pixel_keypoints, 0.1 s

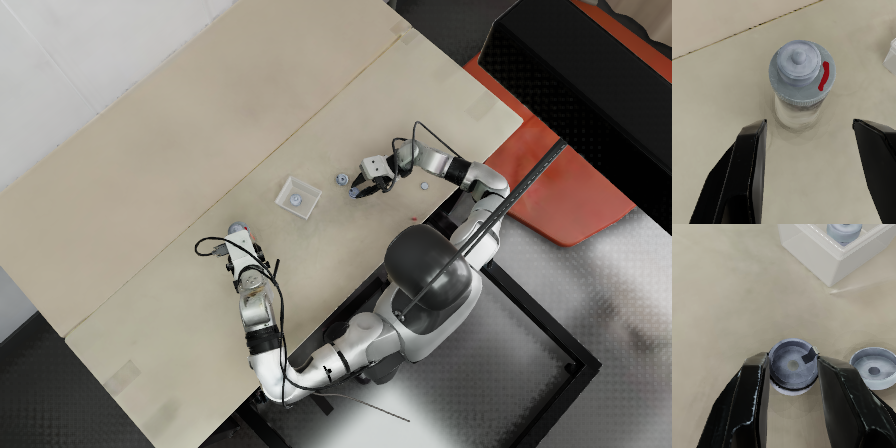R 51 -82 1420, -76 47 45, -39 -88 28, 23. L -200 55 1262, -27 -43 86, 93 -34 13, 41. Camera 1392, 0 -28 -96

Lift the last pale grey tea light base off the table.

R556417477517460480514450475 L417580500423530500394547500
